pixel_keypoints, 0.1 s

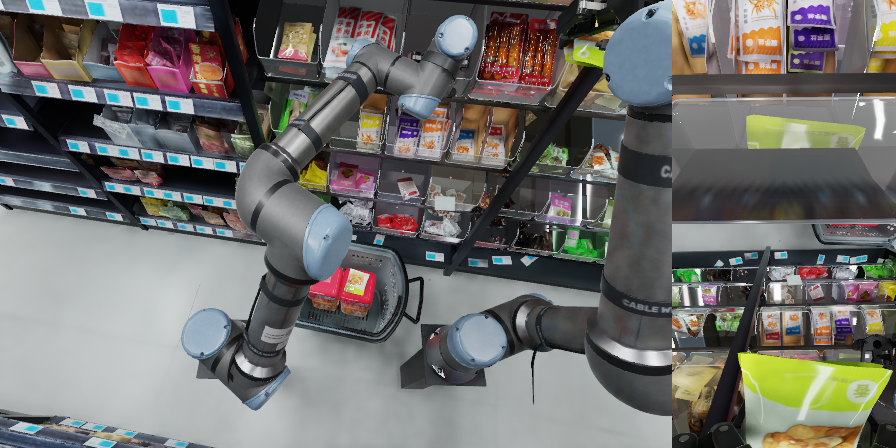R 395 -280 581, 8 -1 100, -99 -15 8, 77. L 264 -420 997, 12 -22 97, -99 -14 9, 88. Camera 1775, -1 -47 -88

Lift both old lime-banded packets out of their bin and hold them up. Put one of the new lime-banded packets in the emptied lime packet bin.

R807167500781239501720229500 L609231447580245453623252453
